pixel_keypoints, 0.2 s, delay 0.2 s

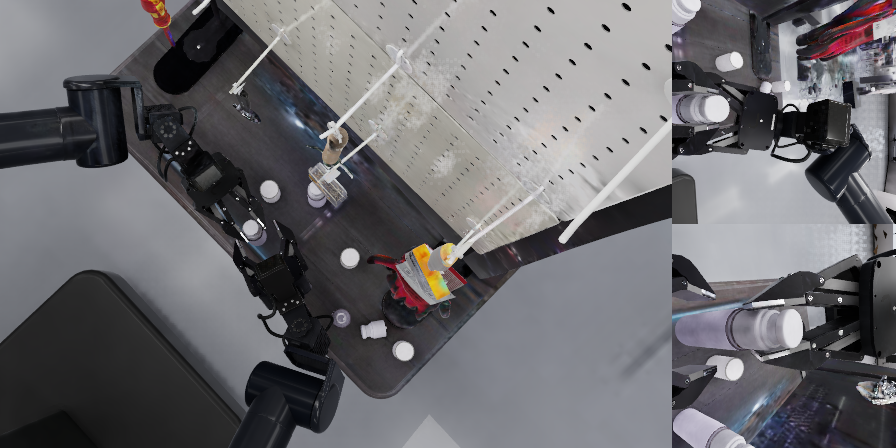R -126 23 1319, -41 -72 56, 89 -45 6, 62. L -134 4 1245, 55 72 42, -77 64 -8, 27. Camera 1401, 1 -11 -99

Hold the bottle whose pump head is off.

R450601500400536500447500500 L367419499411511500420499498
